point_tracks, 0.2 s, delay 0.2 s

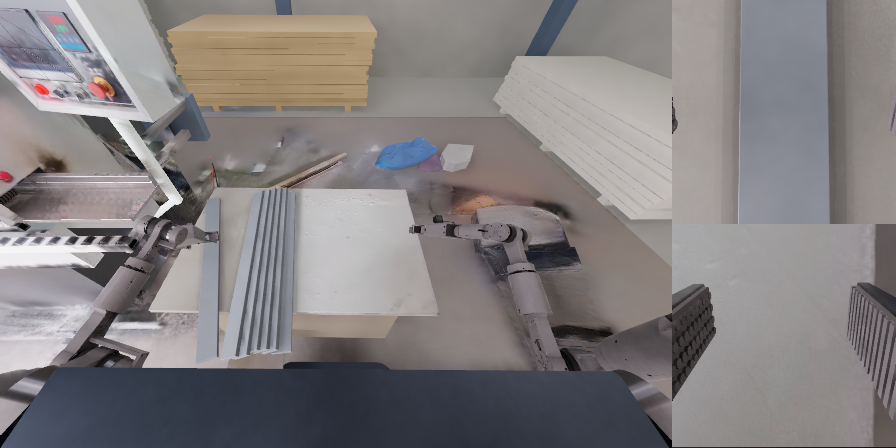R 320 27 882, -26 2 97, 96 11 26, 57. L -504 73 866, -15 22 96, 95 -23 20, 81. Base. Head 0 49. Camera 793, 1 -65 -76
0: (440.8, 231.2, 0.766)
1: (410.2, 229.9, 0.872)
2: (427.5, 232.0, 0.891)
10: (188.1, 238.3, 0.750)
11: (217.1, 240.1, 0.876)
12: (188.7, 246.6, 0.856)
base: (0.000, 0.000, 0.000)
head: (0.000, 0.849)

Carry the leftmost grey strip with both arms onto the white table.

0: (418.6, 231.6, 0.748)
1: (387.2, 231.5, 0.843)
2: (403.7, 234.8, 0.872)
10: (197.0, 248.8, 0.785)
11: (223.9, 249.2, 0.911)
12: (196.8, 255.6, 0.891)
